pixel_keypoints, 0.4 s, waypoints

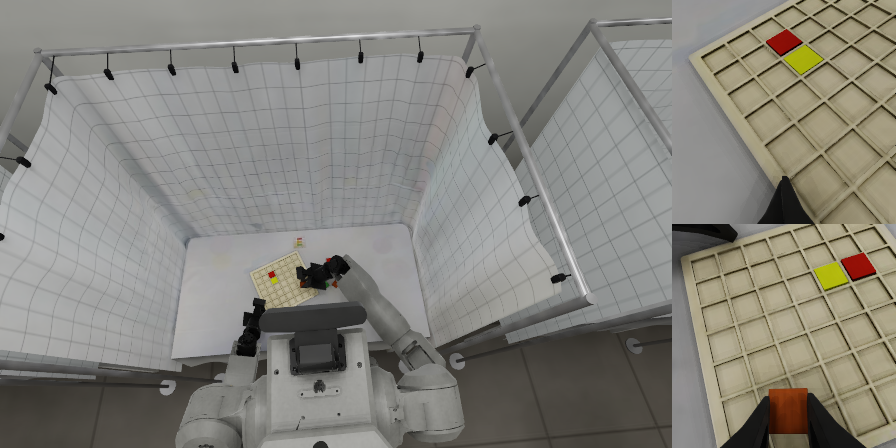R -128 239 1347, -70 42 58, -13 -87 47, 22. L -288 326 1331, 7 -43 90, 98 20 2, 0. Camera 1355, 0 -45 -90

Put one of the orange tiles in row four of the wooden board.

R468561504452587505450577499 L419654500
